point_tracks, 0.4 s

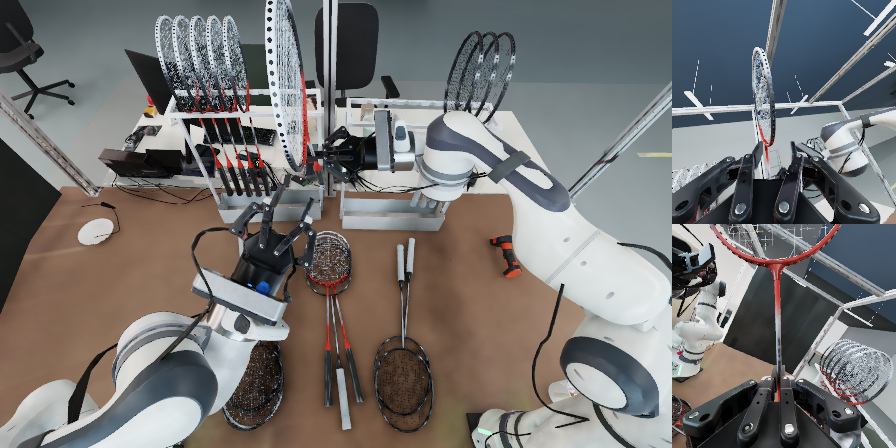R -55 -154 669, -100 4 2, -4 -100 6, 8. L -65 -42 465, 42 -91 2, 91 42 2, 47. Camera 1116, 3 -58 -81
0: (364.4, 153.9, 0.666)
1: (311.9, 162.3, 0.668)
2: (311.4, 150.2, 0.669)
10: (262.7, 266.4, 0.463)
11: (314.3, 206.5, 0.466)
12: (275.9, 188.6, 0.465)

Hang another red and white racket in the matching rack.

0: (364.9, 153.2, 0.661)
1: (311.6, 158.2, 0.659)
2: (311.5, 149.3, 0.659)
10: (263.3, 261.2, 0.464)
11: (316.0, 202.6, 0.467)
12: (278.7, 184.1, 0.467)
